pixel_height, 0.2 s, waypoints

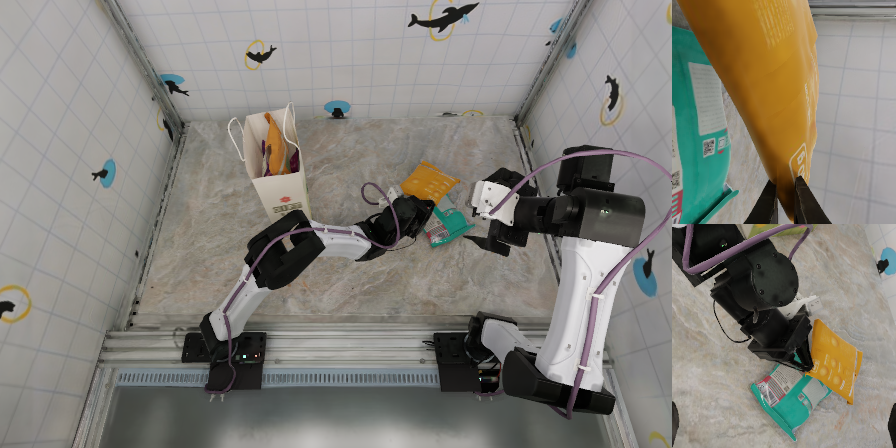R 240 595 354, -52 69 49, 26 -42 87, 96. L 223 835 519, 72 30 63, 22 -96 20, 8. Camera 943, -3 87 49, 100 3 0

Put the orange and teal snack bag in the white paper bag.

R476211349501500499501 L429205116499500502492
